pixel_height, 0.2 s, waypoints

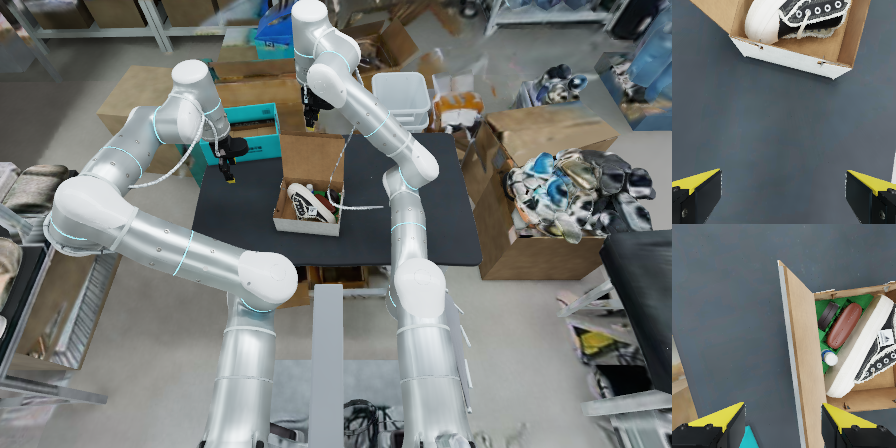R -107 912 1014, -4 100 4, -25 3 -97, 50. L -409 996 857, 0 100 0, 12 0 -99, 85. Camera 1266, -2 85 53, 100 2 0

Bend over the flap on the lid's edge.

R313122353498497499499 L232172270500500500501
